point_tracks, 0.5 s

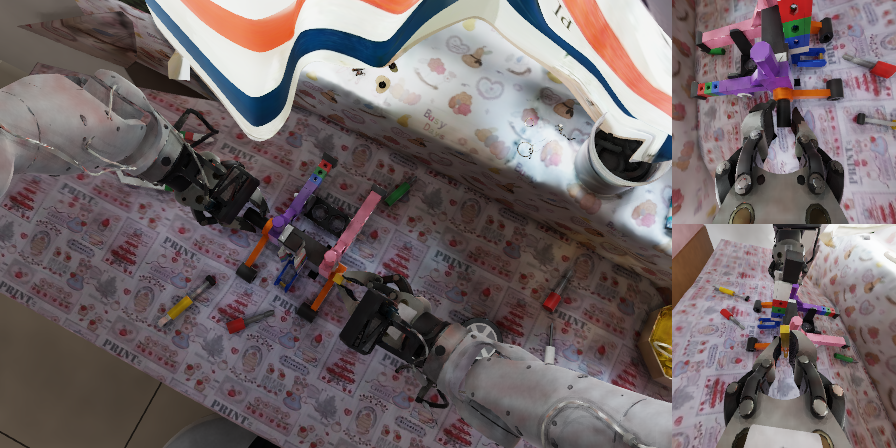R 13 75 950, -76 -49 43, 54 -84 -2, 10. L -114 -10 1025, 70 48 53, -57 82 0, 19. Camera 1030, 0 -23 -97
0: (420.9, 334.1, 0.899)
1: (339.6, 291.9, 0.950)
2: (352.2, 272.3, 0.950)
10: (184.6, 172.4, 0.962)
11: (246.0, 228.8, 1.025)
12: (262.1, 205.6, 1.025)

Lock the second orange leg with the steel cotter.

0: (421.3, 334.8, 0.908)
1: (342.8, 288.3, 0.957)
2: (351.3, 275.5, 0.956)
10: (184.6, 172.5, 0.962)
11: (249.9, 223.2, 1.025)
12: (258.1, 211.5, 1.025)
